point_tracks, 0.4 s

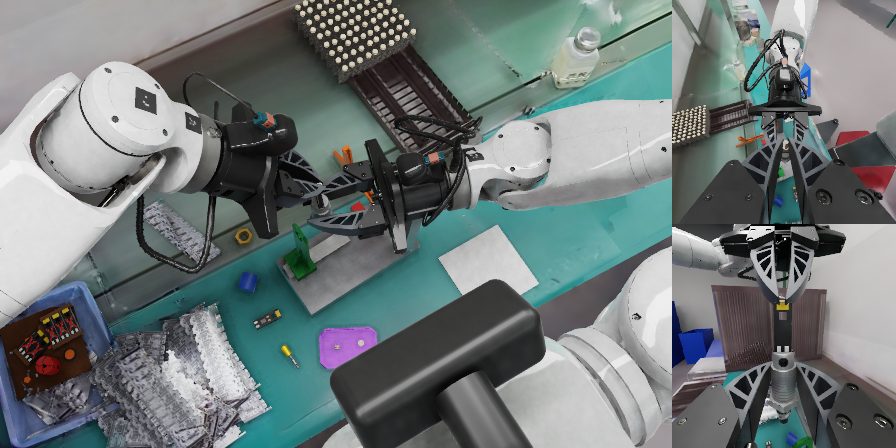R -21 -15 828, -97 22 -7, -23 -91 36, 24. L -25 -44 751, 65 12 75, 24 91 -35, 14. Camera 1071, 0 -36 -93
0: (413.6, 191.0, 0.837)
1: (323.2, 228.0, 0.821)
2: (315.4, 196.0, 0.836)
10: (231.2, 164.2, 0.660)
11: (316.8, 198.5, 0.745)
12: (309.9, 171.1, 0.757)

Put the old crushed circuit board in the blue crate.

0: (413.7, 190.5, 0.838)
1: (321.2, 218.5, 0.826)
2: (317.7, 203.8, 0.833)
10: (222.7, 161.3, 0.660)
11: (306.4, 191.0, 0.748)
12: (302.3, 175.2, 0.755)
